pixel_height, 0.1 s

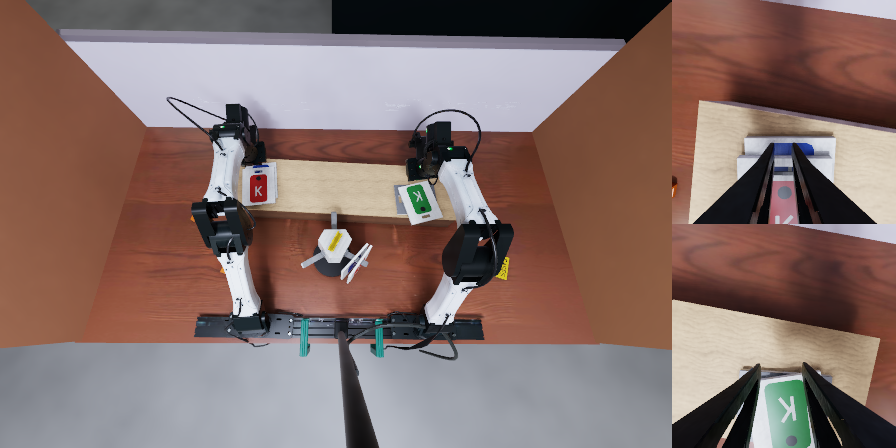R 273 758 461, -4 92 40, 99 -2 14, 44. L -264 779 514, -3 94 33, 99 -1 11, 17. Camera 896, 1 94 34, 100 -1 0

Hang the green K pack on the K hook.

R417175160509522512499 L256160117500500500499
